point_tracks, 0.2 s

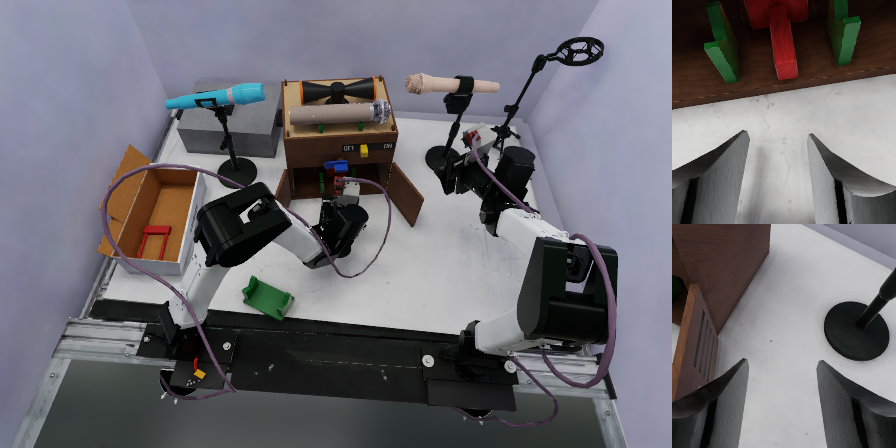R 268 -138 887, -43 -62 66, 89 -43 18, 46. L 1 -48 995, -1 -68 73, 99 9 9, 38. Camera 849, 2 -53 -85
0: (481.5, 194.6, 0.807)
1: (435.7, 172.1, 0.881)
2: (458.4, 161.1, 0.893)
10: (336.6, 237.9, 0.908)
11: (346.8, 207.3, 0.998)
12: (325.6, 205.4, 0.993)

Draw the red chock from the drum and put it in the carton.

0: (481.5, 194.5, 0.807)
1: (435.6, 172.2, 0.881)
2: (458.4, 161.2, 0.893)
10: (341.2, 237.7, 0.905)
11: (351.5, 205.1, 0.991)
12: (329.8, 204.0, 0.987)
